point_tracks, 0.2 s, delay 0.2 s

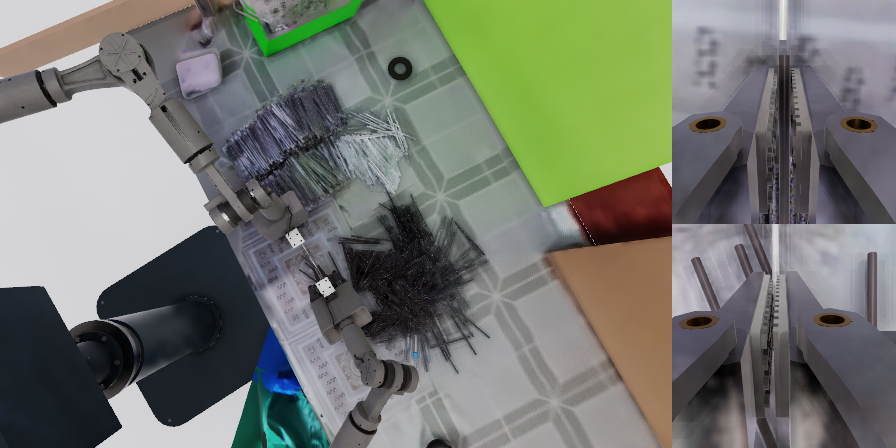R -38 113 1017, -30 -41 86, 85 -52 5, 1. L -96 21 1034, 9 22 97, -84 53 -4, 5. Camera 1049, -1 -10 -99
0: (335.3, 303.1, 0.914)
1: (315.4, 275.8, 1.017)
2: (323.5, 270.9, 1.018)
10: (284.3, 221.4, 0.918)
11: (290.1, 236.1, 1.034)
12: (299.4, 230.3, 1.035)

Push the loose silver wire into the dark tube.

0: (334.9, 302.4, 0.915)
1: (315.4, 275.0, 1.018)
2: (322.9, 270.4, 1.019)
10: (284.3, 221.3, 0.918)
11: (291.1, 235.5, 1.034)
12: (298.4, 230.9, 1.035)
